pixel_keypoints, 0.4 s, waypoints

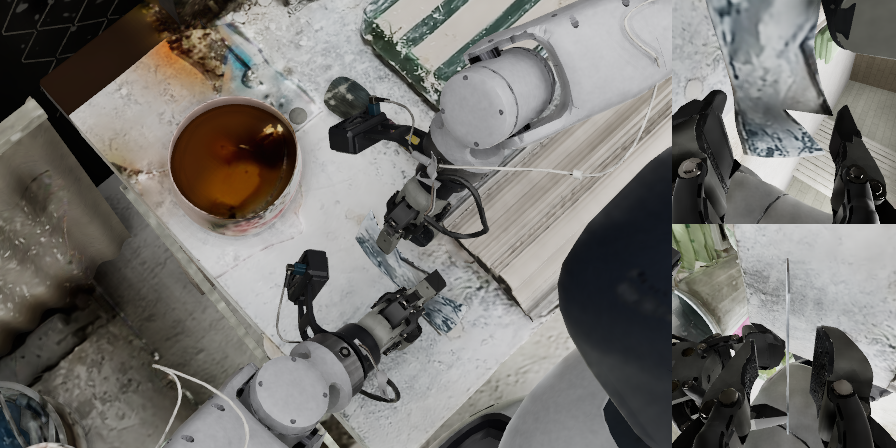R 69 16 1080, -37 57 73, 64 -42 65, 36. L 99 85 1081, 64 -41 65, 38 -58 -73, 63. Camera 1194, 0 -30 -96

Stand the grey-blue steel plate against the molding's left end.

R601435508541544507569513507 L521685500593594514577623486
